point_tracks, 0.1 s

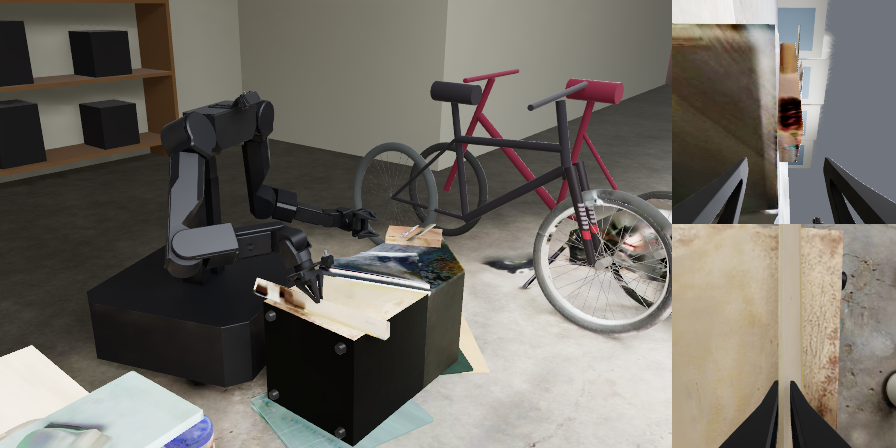R -49 204 1659, 41 91 2, -59 28 -76, 8. L 151 12 2274, 77 22 -60, 0 -94 -34, 59. Camera 802, 0 -94 -34
0: (300.2, 258.6, 1.657)
1: (321.2, 296.7, 1.670)
2: (314.8, 300.6, 1.649)
10: (351.2, 220.4, 2.346)
11: (376.6, 217.3, 2.260)
12: (376.0, 237.1, 2.287)

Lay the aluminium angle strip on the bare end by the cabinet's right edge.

0: (300.0, 258.7, 1.656)
1: (324.5, 294.7, 1.681)
2: (311.1, 302.8, 1.636)
10: (351.2, 220.4, 2.346)
11: (376.6, 217.2, 2.260)
12: (376.0, 237.2, 2.288)
